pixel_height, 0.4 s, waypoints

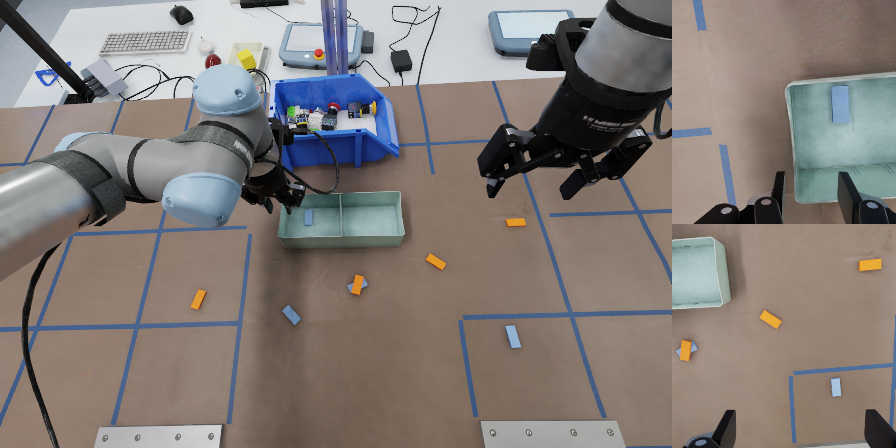R 232 357 203, 0 99 -11, 100 -1 -7, 89. L -152 566 304, 0 100 0, 100 0 -9, 40. Camera 696, -5 91 42, 100 5 0

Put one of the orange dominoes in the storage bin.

L222249080500512499501
